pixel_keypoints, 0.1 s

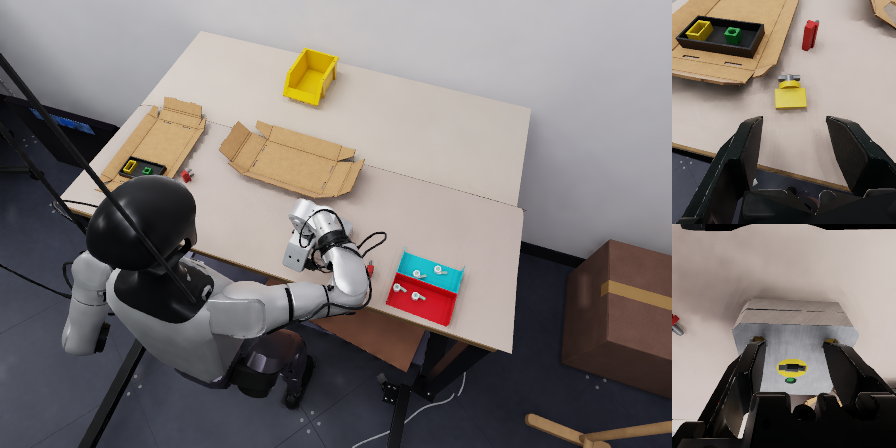R -42 43 1001, 14 32 94, -88 -38 27, 47. L -446 -14 1047, 9 -47 88, 99 9 -6, 51. Camera 937, 0 -50 -86

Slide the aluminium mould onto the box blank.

R462499502484529505461516501 L295529500335494500305490500
